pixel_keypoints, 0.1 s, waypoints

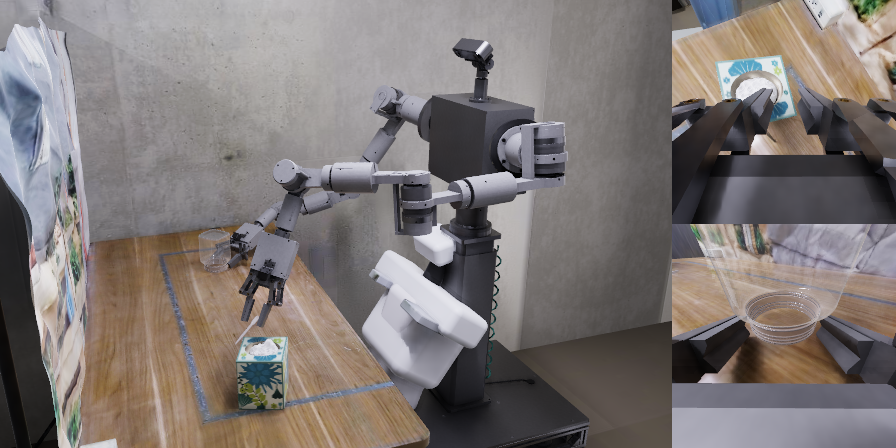R -411 138 2257, -54 59 -60, -82 -20 53, 72. L -196 225 1508, -31 94 -11, -94 -29 19, 28. Camera 921, 0 -94 -34

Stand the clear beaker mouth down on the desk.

R407528500396563499375553502 L435569500408635500429646499
